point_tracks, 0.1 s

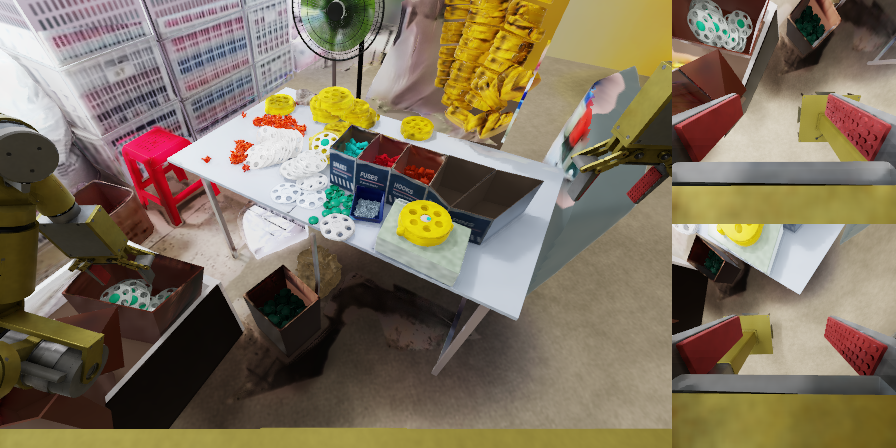R 422 -41 509, -2 66 75, 100 4 -2, 83. L -427 116 662, 2 66 75, 100 -2 -1, 83. Base. Camera 831, 1 -66 -75
0: (659.7, 131.7, 0.419)
1: (568.7, 196.8, 0.509)
2: (634.3, 199.5, 0.508)
10: (95.6, 244.7, 0.572)
11: (154.3, 279.6, 0.662)
12: (104.7, 280.8, 0.663)
base: (0.000, 0.000, 0.000)

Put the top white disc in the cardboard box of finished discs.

10: (95.6, 244.6, 0.572)
11: (154.3, 279.5, 0.662)
12: (104.8, 280.6, 0.663)
base: (0.010, -0.001, -0.019)
